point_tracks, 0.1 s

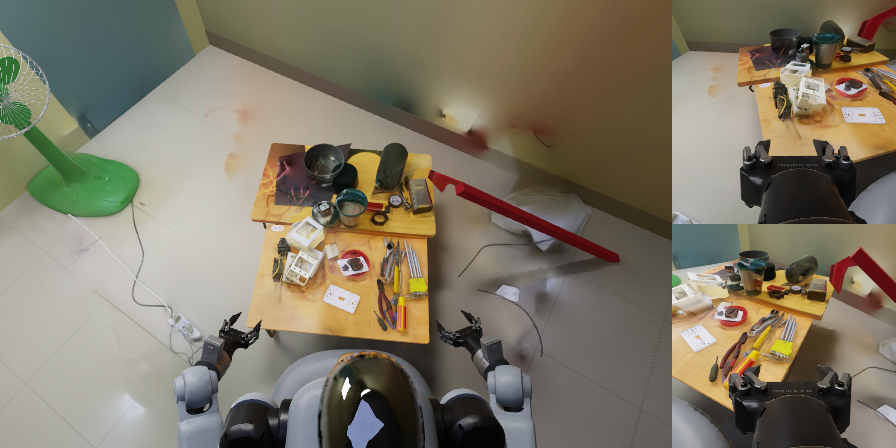R 347 283 1220, -25 -36 90, 94 -31 14, 84. L -262 287 1218, 25 -35 90, 94 30 -15, 67. Camera 1352, -1 -48 -88
0: (470.6, 340.6, 1.112)
1: (433.5, 322.2, 1.213)
2: (464.2, 310.4, 1.227)
10: (231.0, 342.0, 1.109)
11: (263.3, 322.7, 1.211)
12: (237.4, 313.1, 1.224)

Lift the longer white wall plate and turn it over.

0: (457.8, 335.5, 1.124)
1: (420.8, 321.5, 1.224)
2: (449.7, 306.9, 1.241)
10: (239.9, 331.1, 1.121)
11: (272.4, 316.4, 1.222)
12: (248.7, 304.3, 1.237)
